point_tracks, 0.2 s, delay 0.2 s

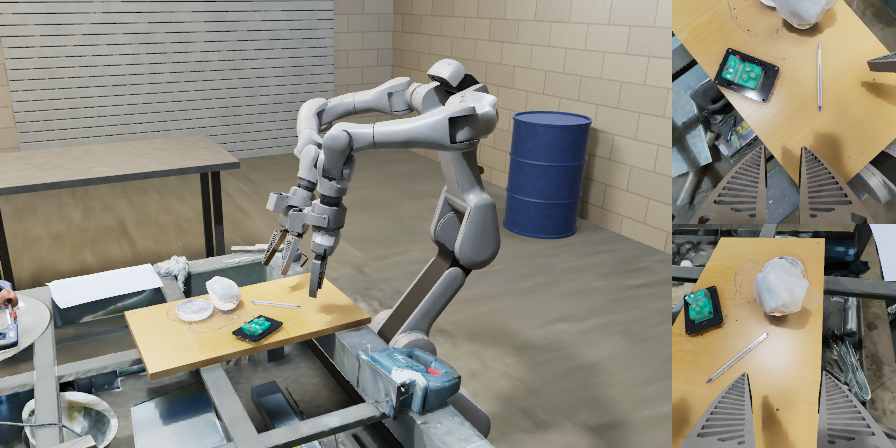R -178 123 1843, -36 93 -1, -58 -21 79, 91. L -51 165 1631, -15 91 38, 23 -34 91, 45. Camera 823, 0 -94 -34
0: (289.9, 227.7, 1.845)
1: (284.9, 271.2, 1.799)
2: (265.7, 261.1, 1.887)
10: (322.6, 246.0, 1.585)
11: (319.2, 282.4, 1.661)
12: (312.9, 293.3, 1.601)

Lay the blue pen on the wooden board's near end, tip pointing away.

0: (282.0, 211.1, 1.930)
1: (274.4, 252.0, 1.901)
2: (264.5, 243.6, 1.984)
10: (303.1, 244.7, 1.632)
11: (301.3, 281.7, 1.700)
12: (295.7, 290.1, 1.651)
